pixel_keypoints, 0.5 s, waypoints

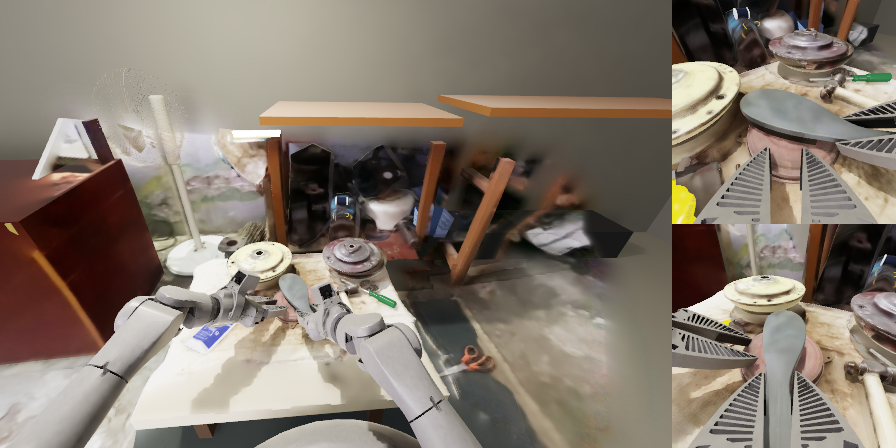R -87 253 790, -44 13 89, 85 -25 46, 35. L -174 248 819, 45 24 86, 81 31 -50, 39. Base. Camera 665, 1 -87 -50

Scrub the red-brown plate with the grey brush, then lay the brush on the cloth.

R501631525480624532486620511 L414626500451632497435616503 B500500500
